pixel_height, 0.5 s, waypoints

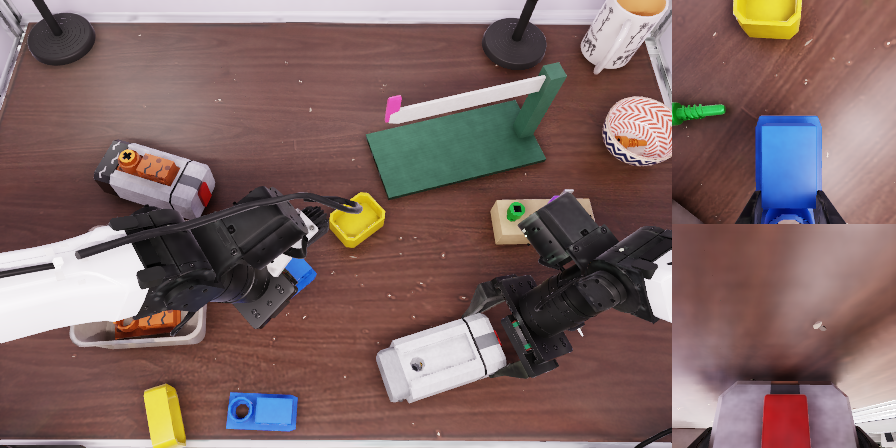R 195 685 154, -50 84 -19, 36 0 -93, 75. L -74 644 223, 27 93 26, 67 1 -74, 29. Camera 723, 0 90 43, 100 0 0

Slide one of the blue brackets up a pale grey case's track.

R485343037500500500459 L349353126500543497471
